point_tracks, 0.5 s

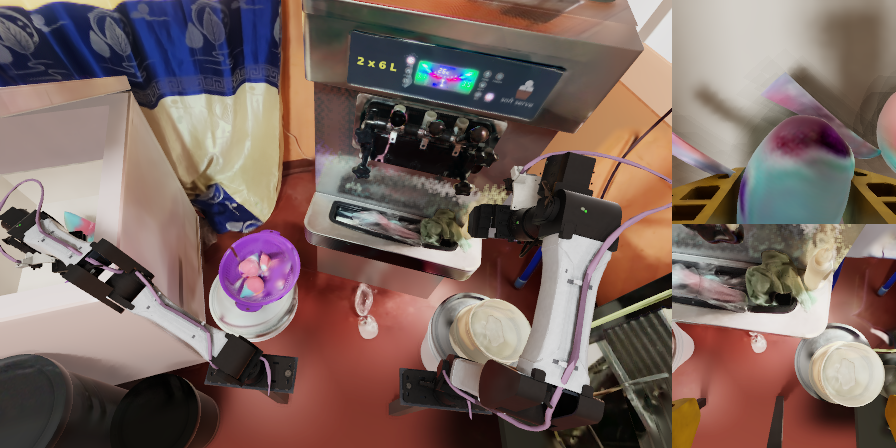R 336 6 686, 4 5 100, 99 10 -4, 94. L -702 97 939, -24 34 91, -22 -93 29, 46. Camera 890, 2 -53 -85
0: (534.8, 223.9, 0.566)
1: (473.7, 224.5, 0.689)
2: (531.1, 229.9, 0.684)
10: (60.8, 247.2, 0.830)
11: (82.3, 247.8, 0.948)
12: (82.3, 270.8, 0.929)

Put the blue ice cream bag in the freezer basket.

10: (64.9, 249.2, 0.846)
11: (85.9, 244.3, 0.968)
12: (86.8, 275.2, 0.944)
